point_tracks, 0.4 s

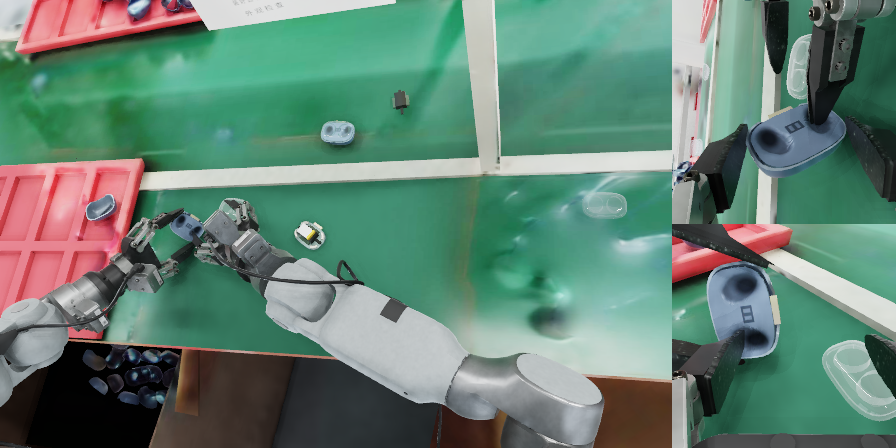R -225 -11 1016, -56 -38 74, 68 -72 14, 80. L -265 5 1009, 63 -56 54, 27 81 51, 63. Camera 846, -27 -41 -87
0: (239.4, 245.1, 0.927)
1: (190.8, 238.2, 1.009)
2: (230.1, 198.3, 1.023)
10: (131.9, 266.7, 0.944)
11: (196.8, 245.0, 1.030)
12: (177.8, 207.4, 0.988)

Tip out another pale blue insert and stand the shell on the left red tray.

0: (238.3, 240.8, 0.935)
1: (190.6, 234.0, 1.017)
2: (229.5, 194.7, 1.031)
10: (132.7, 266.5, 0.943)
11: (186.3, 233.3, 1.034)
12: (190.9, 219.0, 0.981)
